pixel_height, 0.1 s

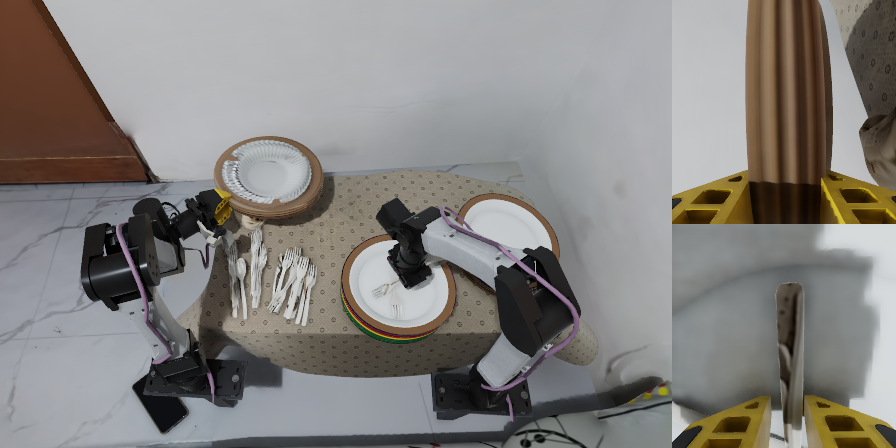R 184 897 393, 5 100 4, 48 1 -88, 17. L -242 826 553, 75 8 65, -4 100 -7, 29. Camera 965, 2 86 51, 100 -2 0

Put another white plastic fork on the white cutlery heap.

R405276068500500500489 L227201138500500500471
